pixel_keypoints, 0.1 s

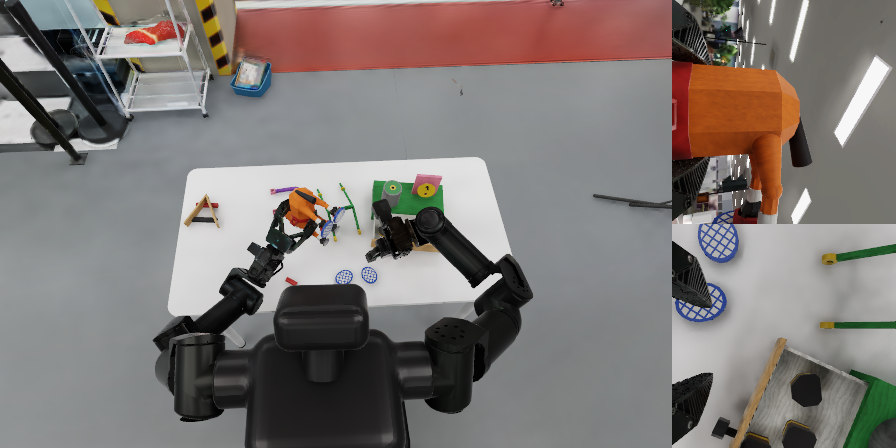R 152 106 1300, -8 30 95, 94 -30 17, 62. L -87 -64 1186, 56 -83 -1, 79 54 -29, 72. Camera 1280, 0 -47 -88

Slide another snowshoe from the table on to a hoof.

R551543497533561497553549497 L450517500478475505465462495
